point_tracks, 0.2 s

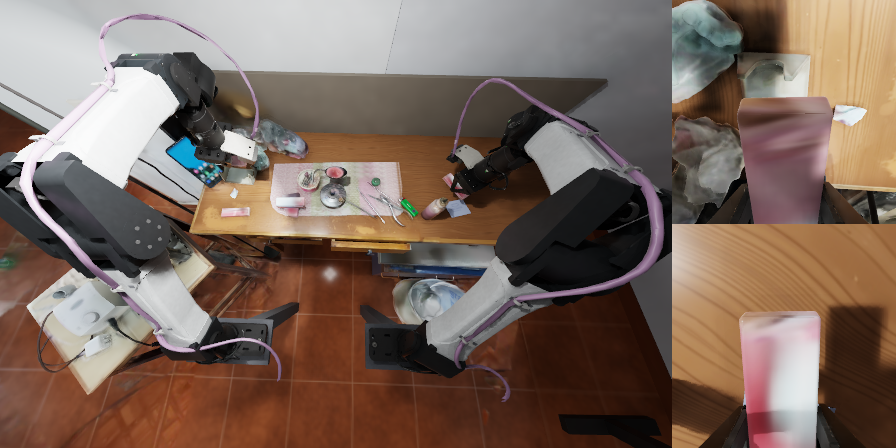R 373 -115 573, -5 19 98, 86 -49 14, 27. L -305 -184 533, -14 20 97, -8 97 -21, 27. Camera 579, 0 -31 -95
0: (492.7, 167.3, 0.455)
1: (452.4, 190.0, 0.569)
2: (464.3, 182.8, 0.576)
10: (206.1, 130.3, 0.417)
11: (226.6, 166.7, 0.528)
12: (230.0, 151.6, 0.538)

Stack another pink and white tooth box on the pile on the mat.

0: (486.9, 159.2, 0.445)
1: (447.4, 184.8, 0.558)
2: (457.7, 177.6, 0.566)
10: (218.0, 135.3, 0.415)
11: (237.2, 168.2, 0.529)
12: (239.1, 154.3, 0.536)
